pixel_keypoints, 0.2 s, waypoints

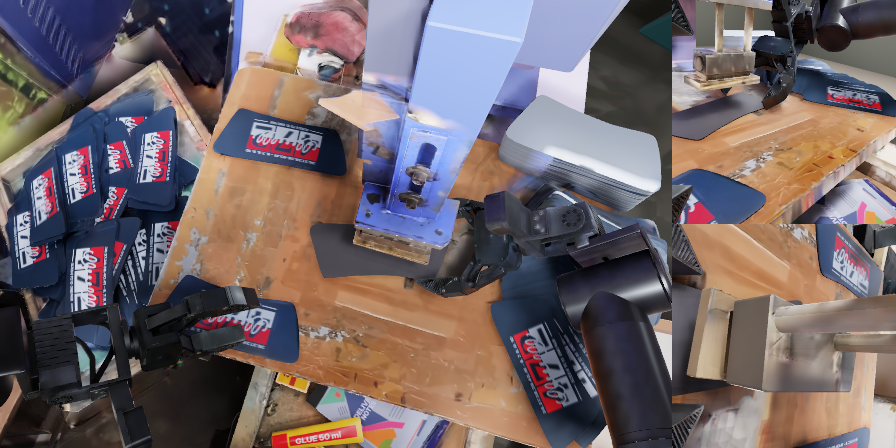R 122 45 866, -80 15 58, 5 -95 32, 94. L -103 121 750, 89 -15 44, -29 55 78, 103. Camera 841, 0 -32 -95

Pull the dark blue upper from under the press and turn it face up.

R651528501579592504579498500 L353668496442641479450624447
